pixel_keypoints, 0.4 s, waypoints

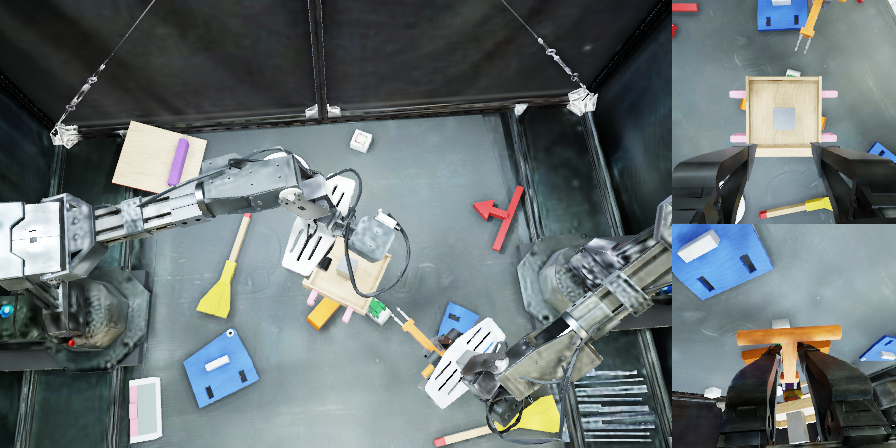R 163 212 820, -26 11 96, -72 64 -27, 12. L -3 38 756, 26 43 86, -44 85 -29, 49. Camera 981, -1 -32 -95

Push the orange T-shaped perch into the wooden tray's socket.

R611618554583614544580629549 L475485503488565503509504503
